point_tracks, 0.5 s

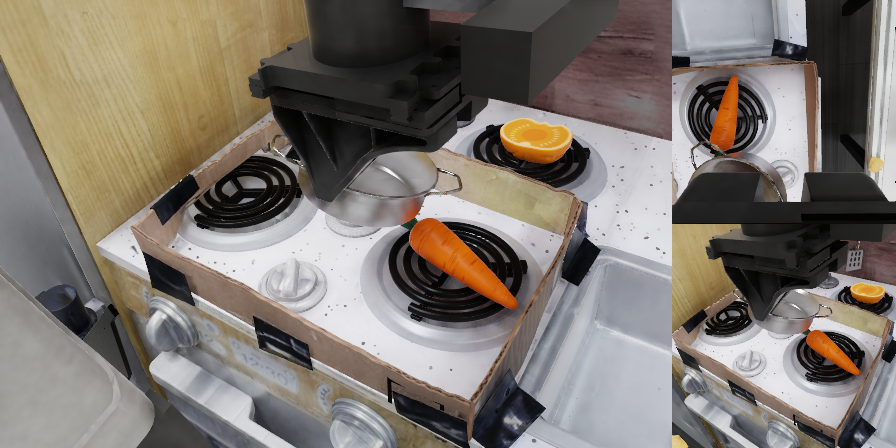R -6 -27 364, 13 80 59, -61 53 -59, 3. Camera 340, -7 -75 -65
0: (291.2, -26.4, 0.293)
1: (338.2, 170.9, 0.371)
2: (314.4, 189.8, 0.357)

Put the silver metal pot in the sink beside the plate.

0: (427.3, -9.3, 0.270)
1: (460.1, 195.4, 0.346)
2: (442.6, 214.9, 0.335)
